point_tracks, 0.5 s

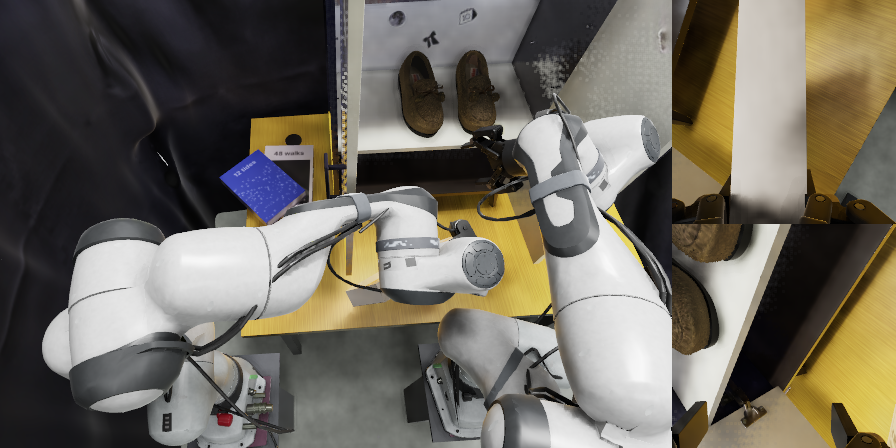R 307 -137 884, -45 -3 89, 44 86 25, 86. L 183 103 889, -7 14 99, 47 88 -9, 44. Camera 1118, -2 -47 -88
0: (516.4, 157.5, 0.777)
1: (462.4, 142.7, 0.871)
2: (478.8, 184.7, 0.897)
10: (432.1, 267.6, 0.770)
11: (422.7, 281.5, 0.886)
12: (408.9, 256.5, 0.892)

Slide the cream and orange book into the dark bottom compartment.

0: (516.4, 157.5, 0.777)
1: (462.5, 142.8, 0.871)
2: (478.7, 184.6, 0.897)
10: (449.2, 242.0, 0.812)
11: (434.6, 242.3, 0.932)
12: (428.7, 233.4, 0.931)
